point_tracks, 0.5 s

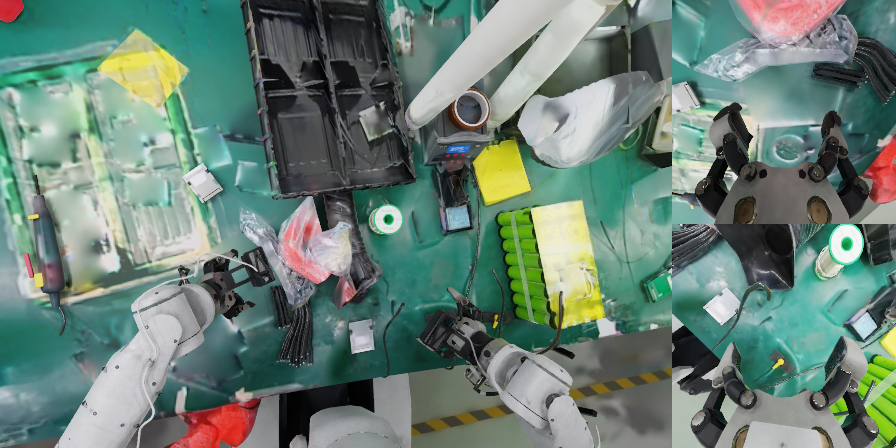R 206 187 872, -54 -37 75, 55 -83 -1, 120. L -203 115 854, 21 -14 97, 41 91 4, 102. Camera 965, 16 -2 -99
0: (478.0, 345.4, 0.781)
1: (414.3, 339.2, 0.872)
2: (451.0, 284.6, 0.871)
10: (209.1, 297.4, 0.738)
11: (250.7, 305.6, 0.857)
12: (226.2, 252.8, 0.851)

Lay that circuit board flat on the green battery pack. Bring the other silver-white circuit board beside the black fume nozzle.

0: (463.9, 353.4, 0.786)
1: (406.9, 350.3, 0.880)
2: (430.5, 298.7, 0.878)
10: (191.8, 272.1, 0.734)
11: (236.8, 281.4, 0.853)
12: (208.7, 229.6, 0.846)
